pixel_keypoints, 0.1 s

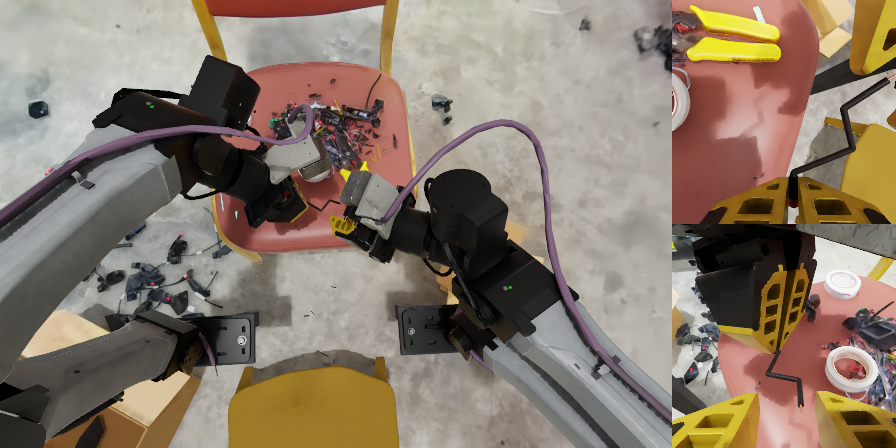R 9 -21 478, -82 -28 50, 40 -91 14, 29. L -56 -30 503, 56 26 78, 38 76 -53, 4. Camera 607, 2 -19 -98

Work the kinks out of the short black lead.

R580510505497491506509451503 L401425500466477502461464498
